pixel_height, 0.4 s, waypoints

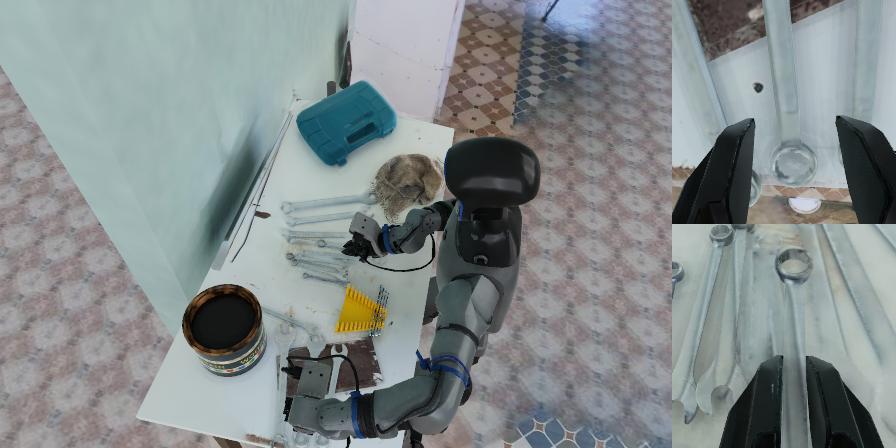R 22 949 660, -79 57 22, 26 -2 97, 10. L -57 933 272, -6 96 28, 97 12 -20, 37. Camera 980, 0 79 61, 100 0 0

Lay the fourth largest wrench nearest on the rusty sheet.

R346245048499491501490 L295411064503502510501
